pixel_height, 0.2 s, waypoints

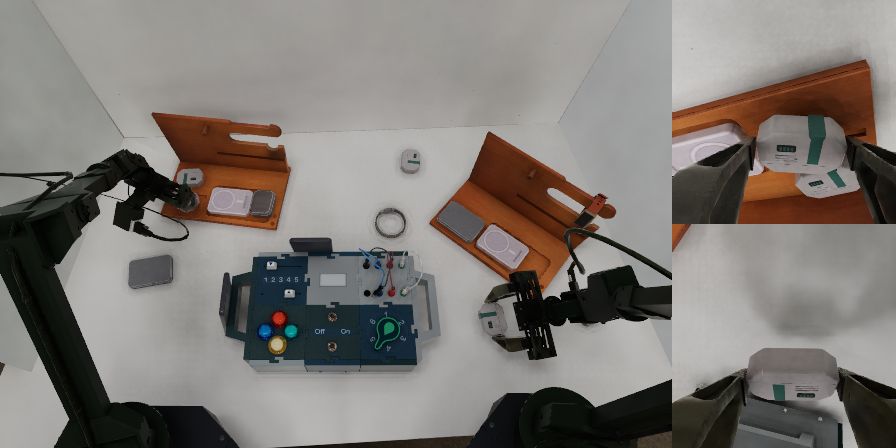R 284 814 213, -37 92 13, 12 19 -97, 61. L -363 827 497, 15 96 25, -89 3 45, 61. Camera 871, -2 89 46, 100 2 0

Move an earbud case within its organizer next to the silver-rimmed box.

R499321074509478492488 L182196048501500500487
